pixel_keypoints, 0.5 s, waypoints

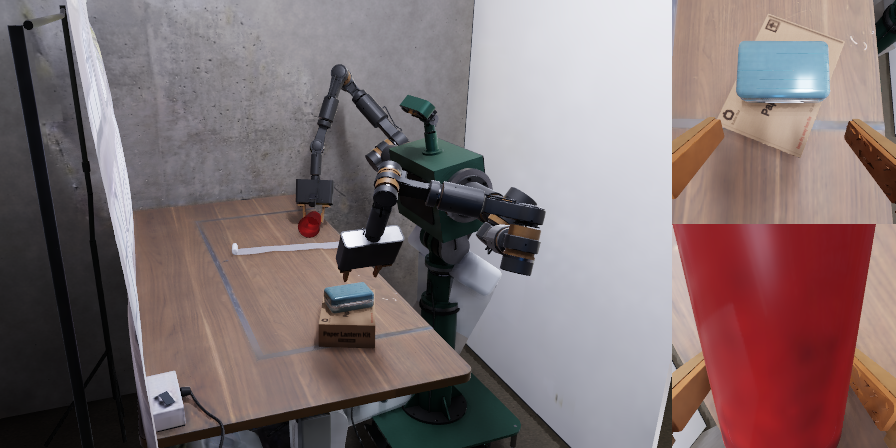R -86 -20 2298, -5 100 -2, -99 -5 12, 61. L 60 123 1460, -16 65 75, 95 -12 30, 70. Camera 803, 0 -94 -34

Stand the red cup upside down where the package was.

R473412470487458471470461481 L534529500542571501506579499
